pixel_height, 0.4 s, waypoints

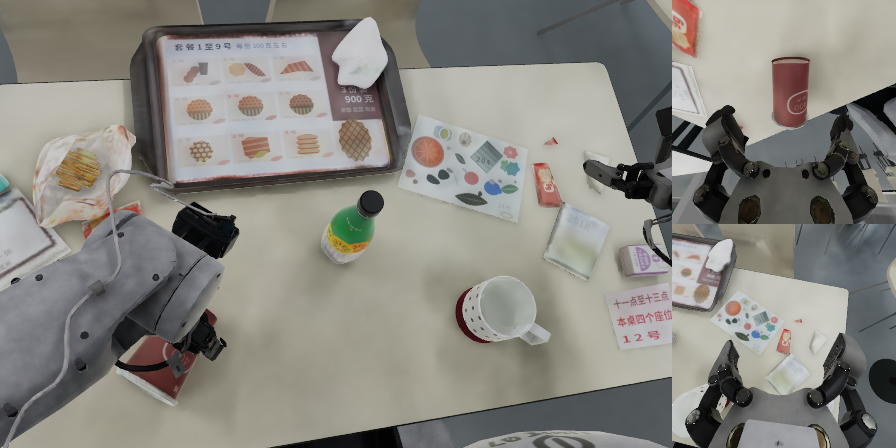R 525 646 332, -27 60 75, 94 -3 35, 120. L -76 721 84, -2 100 -4, 87 0 -49, 120. Camera 838, 17 94 29, 98 -18 0

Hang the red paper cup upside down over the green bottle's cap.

L174334108498498501500
